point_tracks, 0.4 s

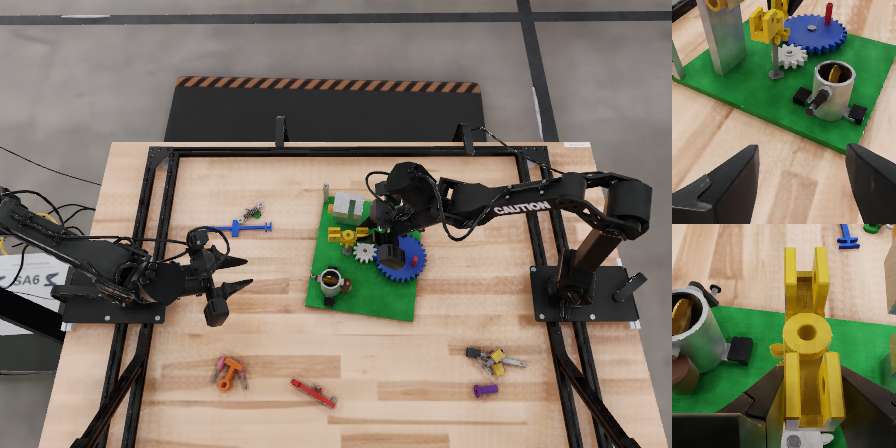R 56 22 1024, -76 28 59, -1 -90 43, 21. L -179 94 945, 84 -9 54, 34 85 -39, 37. Camera 1042, -1 -42 -91
0: (410.5, 218.0, 0.953)
1: (362.7, 243.5, 1.015)
2: (362.1, 225.8, 1.032)
10: (181.8, 281.5, 0.880)
11: (247.9, 285.3, 0.934)
12: (240.0, 259.3, 0.956)

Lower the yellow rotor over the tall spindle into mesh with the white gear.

0: (409.7, 219.5, 0.959)
1: (362.1, 241.2, 1.025)
2: (361.7, 230.7, 1.035)
10: (181.8, 281.5, 0.880)
11: (247.9, 285.4, 0.934)
12: (240.0, 259.2, 0.956)
